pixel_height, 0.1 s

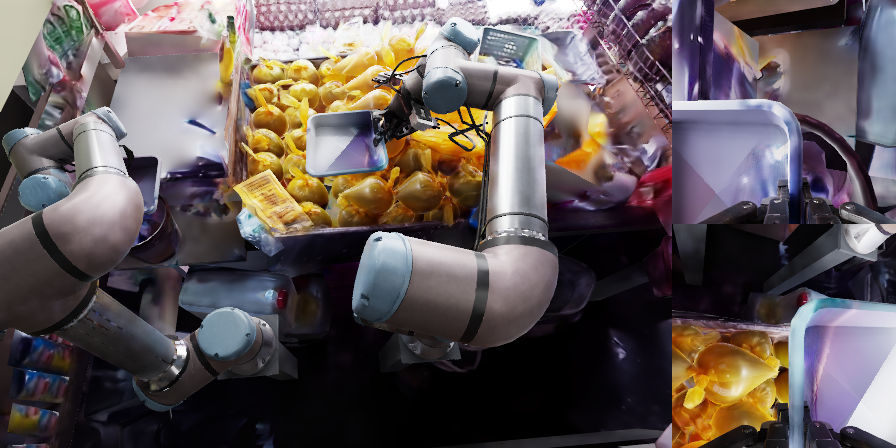R 106 703 597, -42 91 -5, -90 -42 -10, 11. L -594 867 473, -4 93 35, 10 36 -93, 11. Camera 1025, -1 89 45, 100 1 0

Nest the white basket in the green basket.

R379141321500500500489 L113232149500500500489
